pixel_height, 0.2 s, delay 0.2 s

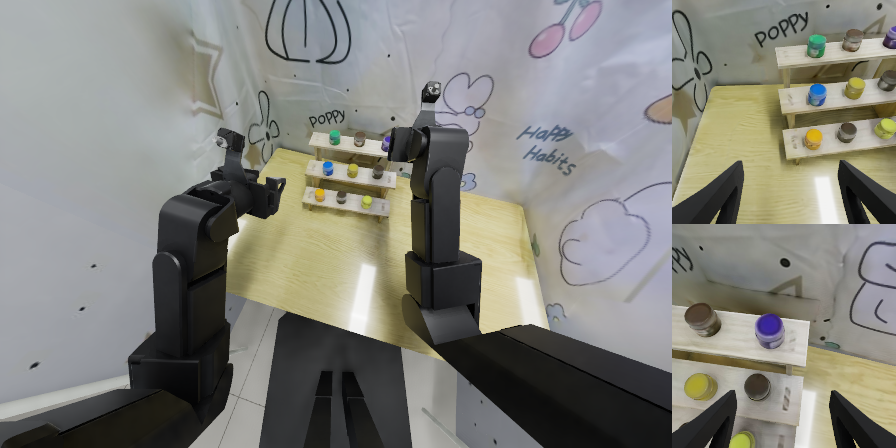R 175 311 391, 3 61 79, 100 2 -5, 60. L -137 303 272, 28 45 85, 95 1 -32, 60. Base. Camera 573, 1 88 48, 100 -1 0

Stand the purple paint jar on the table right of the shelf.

R396137252496502498499 L269179270500500500499 B500500500
